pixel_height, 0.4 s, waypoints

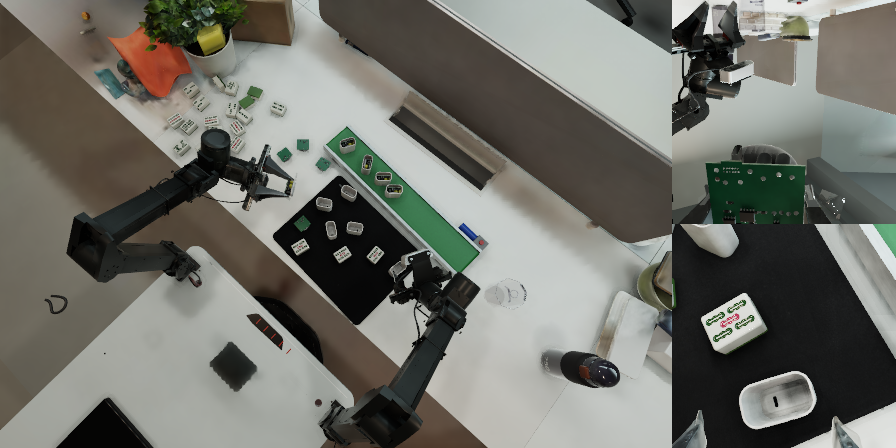R 187 982 107, -34 76 55, 92 15 36, 59. L -120 837 301, 95 18 -27, 28 0 96, 38. Camera 1071, 0 97 24, 100 0 0

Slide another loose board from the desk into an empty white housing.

R406275074536472500501 L287187234500500500487
